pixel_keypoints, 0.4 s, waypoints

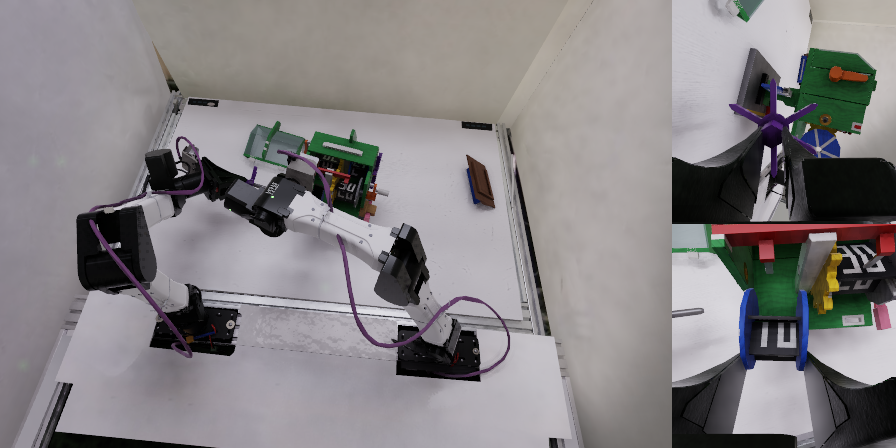R -77 -45 842, 27 -39 88, 94 32 -15, 52. L -257 -115 941, 72 -37 59, 31 -58 -75, 18. Camera 922, 2 -47 -88

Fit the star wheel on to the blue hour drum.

R448502501463470497475476504 L369434497415414489415424474
